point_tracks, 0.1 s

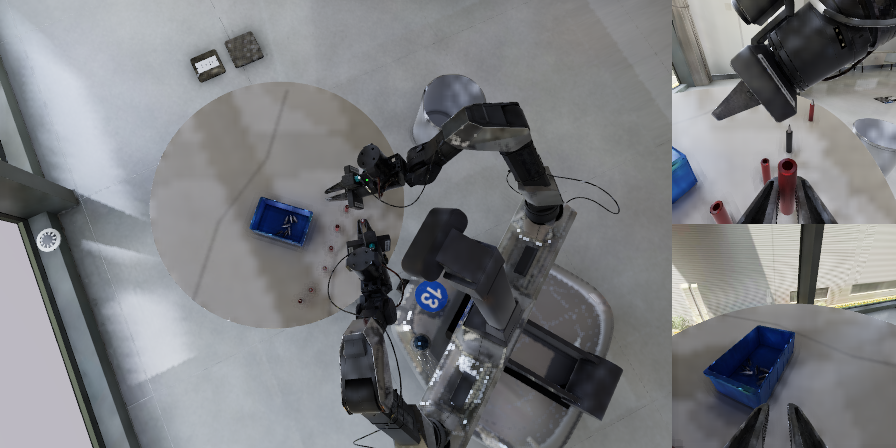R -16 -73 1004, -83 20 53, -11 -97 20, 15. L 67 1 1005, -15 -74 65, 99 -17 4, 10. Camera 1508, 0 -19 -98
0: (371.2, 182.9, 0.940)
1: (330.6, 201.7, 1.000)
2: (329.1, 188.6, 1.007)
10: (372.6, 262.4, 0.926)
11: (368.5, 223.2, 1.005)
12: (356.7, 225.2, 1.004)

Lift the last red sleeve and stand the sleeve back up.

0: (384.0, 172.5, 0.940)
1: (342.5, 191.2, 1.001)
2: (341.1, 177.7, 1.007)
10: (375.7, 255.4, 0.930)
11: (368.4, 217.3, 1.009)
12: (360.7, 218.8, 1.008)
